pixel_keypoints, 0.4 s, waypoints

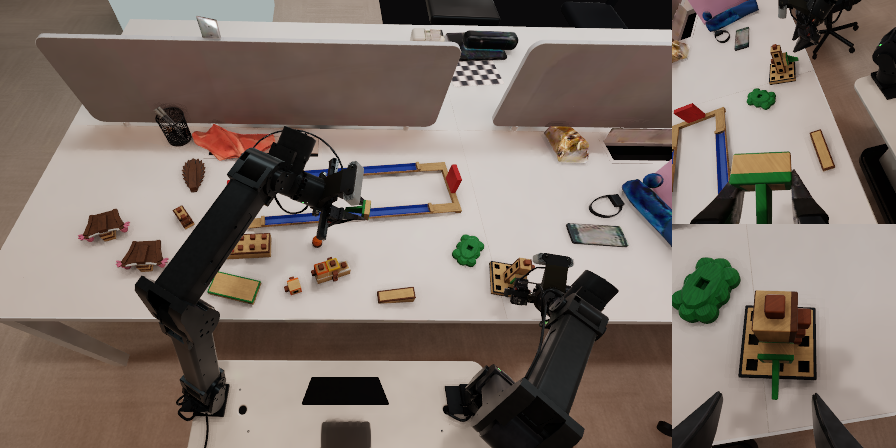R 466 152 858, 8 -14 99, 99 15 -6, 53. L 48 -27 721, 84 31 44, -15 92 -37, 31. Camera 915, 2 -53 -85

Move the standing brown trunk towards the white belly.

R702606592666579580696588579 L472449500523486508524473492
